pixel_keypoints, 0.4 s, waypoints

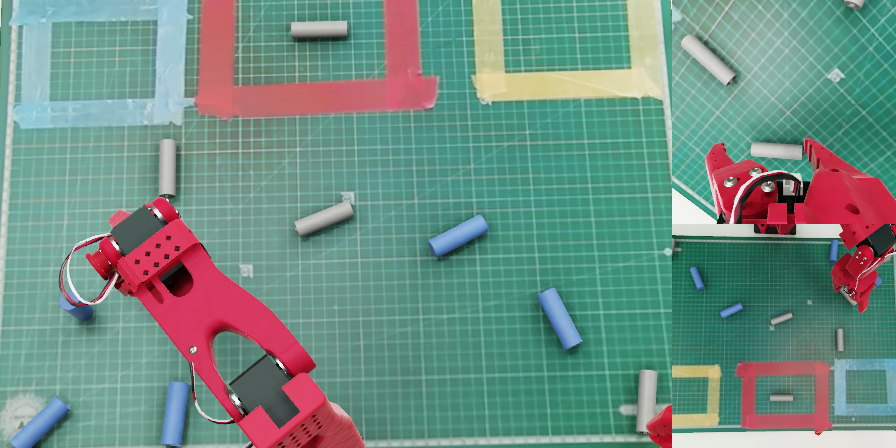R -140 31 846, -4 20 98, 70 70 -11, 58. Camera 871, -1 -26 -96

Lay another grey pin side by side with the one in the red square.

R278547513278544513342654505
